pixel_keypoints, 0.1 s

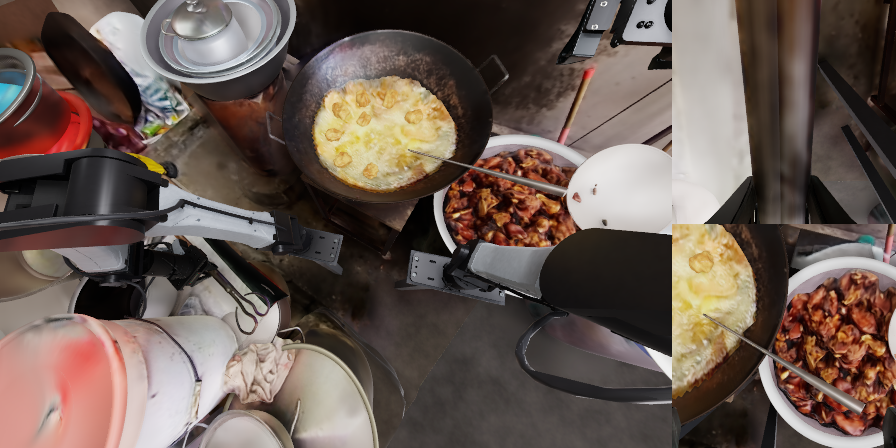R 352 -214 276, 25 -19 95, 95 22 -20, 98. L -369 136 639, 20 29 93, 59 -80 12, 26. Camera 798, -12 -29 -95

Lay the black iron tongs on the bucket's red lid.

R894129499 L304550348350557376345567377
